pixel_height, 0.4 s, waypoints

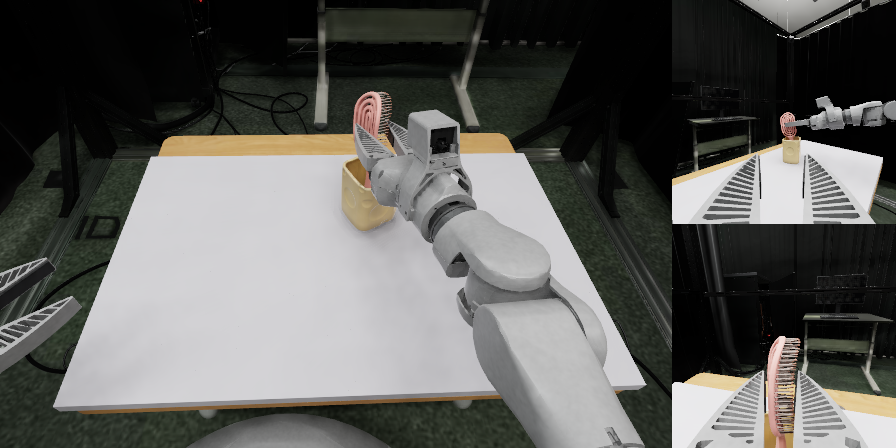R 68 384 521, -28 20 94, 96 3 28, 39. L -286 366 219, 71 1 71, 71 0 -71, 55. Camera 564, 2 76 65, 100 -2 0

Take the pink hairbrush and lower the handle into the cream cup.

R374131180500500500546 L049291198500500500501
